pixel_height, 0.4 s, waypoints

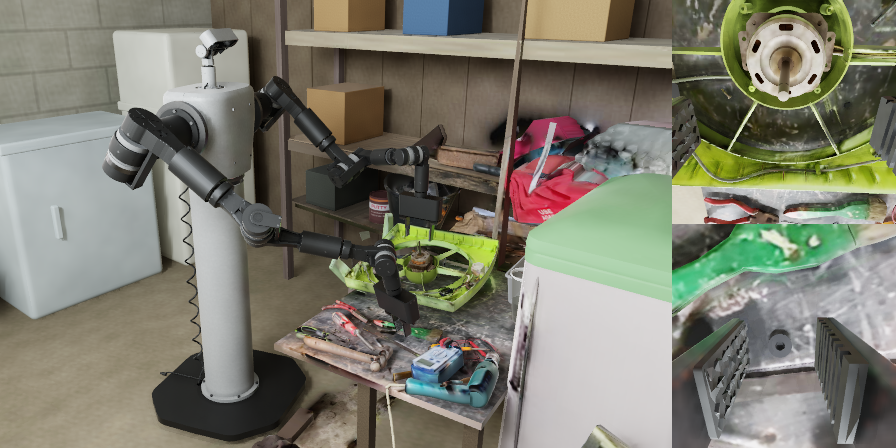R 196 896 1558, 23 96 16, 59 -1 -81, 31. L 285 746 1936, 1 100 1, 84 0 -54, 80. Camera 936, 0 34 94, 100 0 0

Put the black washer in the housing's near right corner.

R403337014500500500499 L419235190
